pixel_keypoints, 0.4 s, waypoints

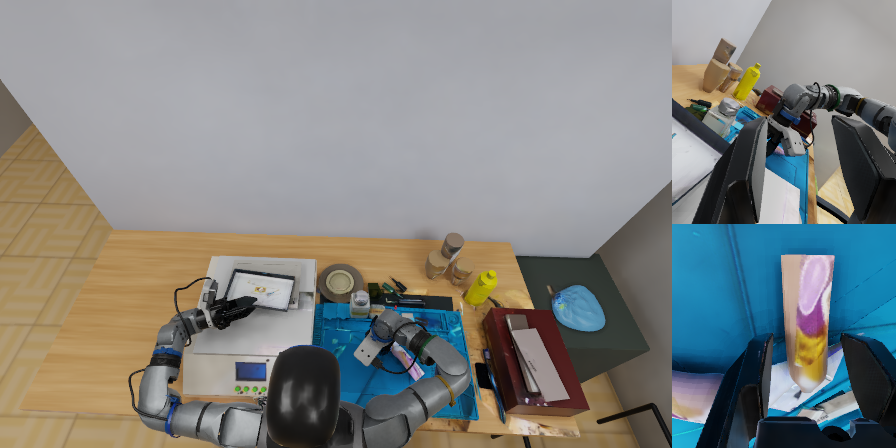R 111 356 1015, -12 64 76, -76 -55 35, 40. L -203 195 852, 96 -28 3, 11 28 -95, 37. Camera 1035, 3 -63 -78

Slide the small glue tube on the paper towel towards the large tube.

R552650450551690452532666456 L369641500
